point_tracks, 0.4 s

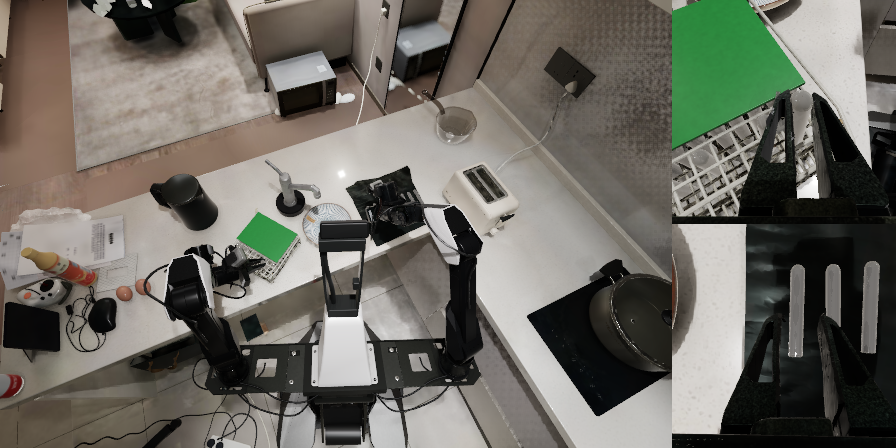R 140 -51 1124, -22 -11 97, 93 -33 17, 20. L -231 122 980, 80 -20 57, 48 78 -40, 10. Camera 1042, 0 -46 -89
0: (387.3, 212.4, 1.007)
1: (369.8, 211.6, 1.120)
2: (379.8, 208.1, 1.127)
10: (224.4, 273.8, 0.911)
11: (264.4, 266.6, 0.974)
12: (260.7, 258.6, 0.986)

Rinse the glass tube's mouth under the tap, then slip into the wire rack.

0: (387.4, 218.4, 1.029)
1: (369.9, 217.7, 1.142)
2: (380.3, 213.9, 1.149)
10: (225.5, 274.9, 0.920)
11: (264.4, 266.6, 0.985)
12: (262.0, 261.4, 0.993)
